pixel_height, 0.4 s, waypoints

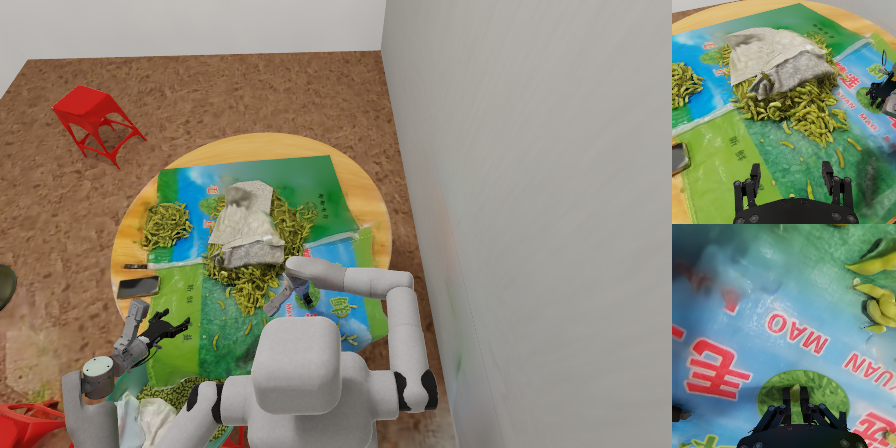R -115 1286 451, 0 100 0, -62 0 78, 11. L -483 1059 314, 31 59 75, 93 -2 -36, 70. Camera 1302, 0 85 52, 100 0 0

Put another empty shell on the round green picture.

R304300016500500500515
